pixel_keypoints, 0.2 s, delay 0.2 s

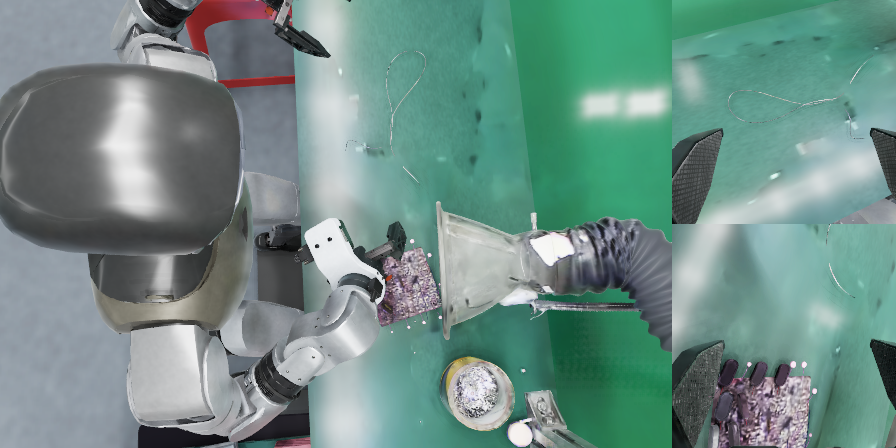R 49 23 672, 23 -53 81, 76 -43 -49, 82. L -1 -263 629, 77 36 52, -32 93 -17, 82. Camera 741, 0 -16 -99

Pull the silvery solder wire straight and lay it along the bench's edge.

R505572500500527505545461500
